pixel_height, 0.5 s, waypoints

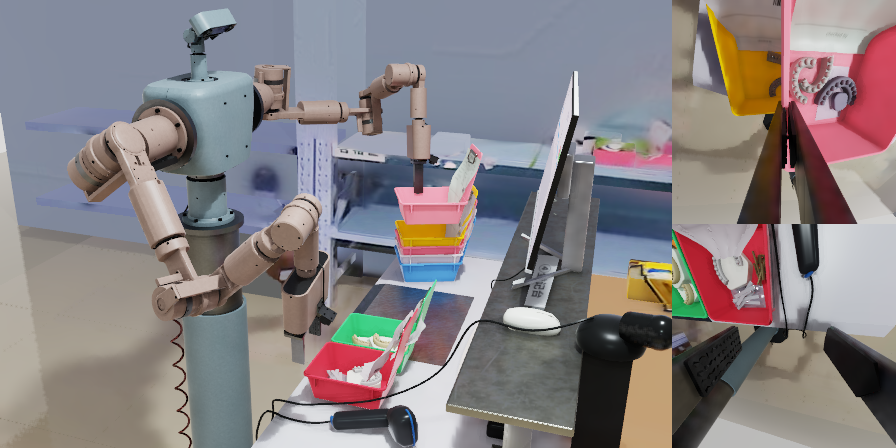R -59 748 1341, -2 97 23, -34 21 -92, 81. L 239 645 2067, 1 98 -21, 5 -21 -98, 1. Camera 924, 0 34 94, 100 0 0

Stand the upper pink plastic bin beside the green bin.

R307343176500500500501 L408258138501532503499
